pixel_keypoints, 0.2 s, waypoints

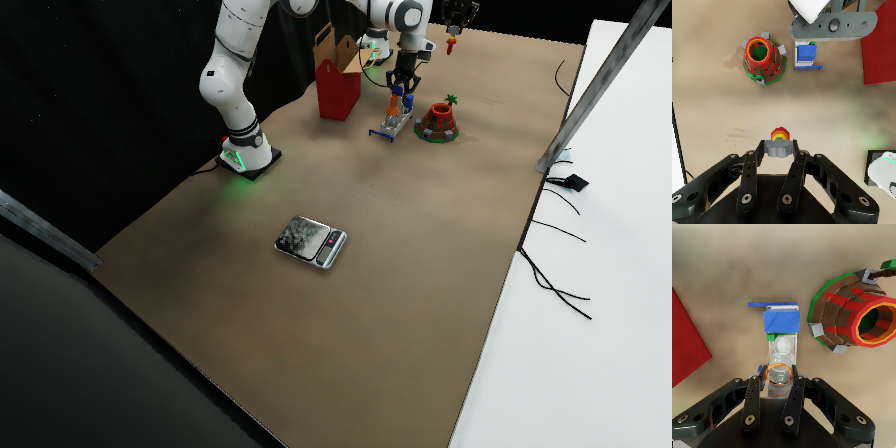R 256 -515 1166, -7 76 65, 84 39 -36, 44. L 480 -786 1152, 6 60 80, -84 -40 36, 49. Camera 771, -6 -60 -80

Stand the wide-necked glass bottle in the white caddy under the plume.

R569267505559315498564316510 L626157500614211494621213507
